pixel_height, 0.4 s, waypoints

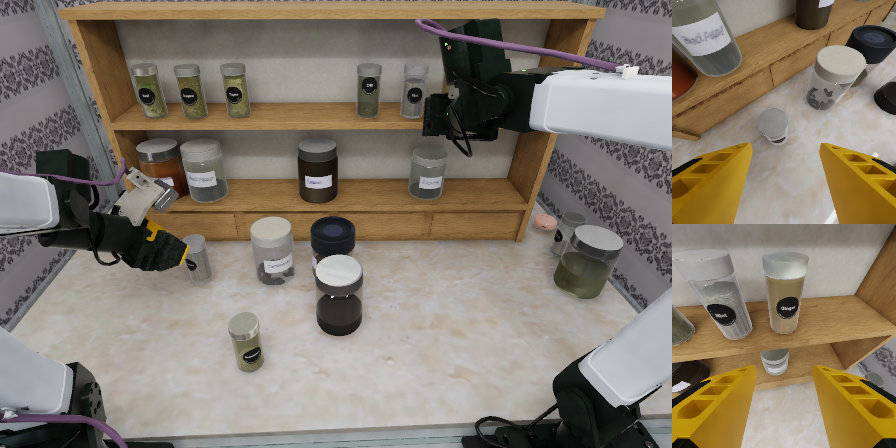R 203 228 643, 15 39 91, 99 -2 -15, 56. L -286 402 534, 47 61 64, 78 4 -62, 66. Camera 530, 0 57 82, 100 0 0

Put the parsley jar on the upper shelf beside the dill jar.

R455121302500500500499 L171242116526491488501
